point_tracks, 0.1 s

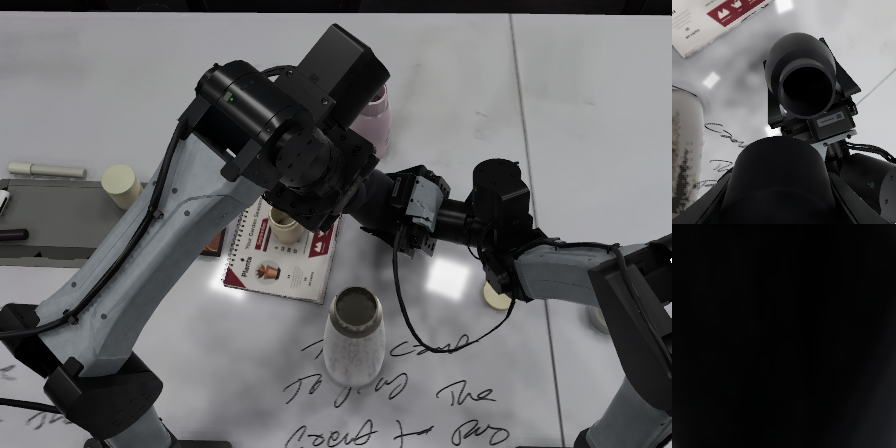R 59 -27 879, -88 -21 42, 28 -95 11, 75. L 7 -36 677, 27 17 95, 59 -81 -3, 44. Camera 900, -1 -42 -91
0: (459.6, 222.7, 0.829)
1: (368.6, 236.7, 0.874)
2: (386.9, 173.4, 0.885)
10: (307.6, 162.5, 0.563)
11: (359.9, 167.7, 0.676)
12: (325.2, 215.0, 0.678)

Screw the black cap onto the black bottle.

0: (454.1, 219.6, 0.816)
1: (365.0, 221.9, 0.859)
2: (374.2, 184.5, 0.863)
10: (320.3, 156.5, 0.563)
11: (356.9, 175.7, 0.677)
12: (347.9, 191.6, 0.678)
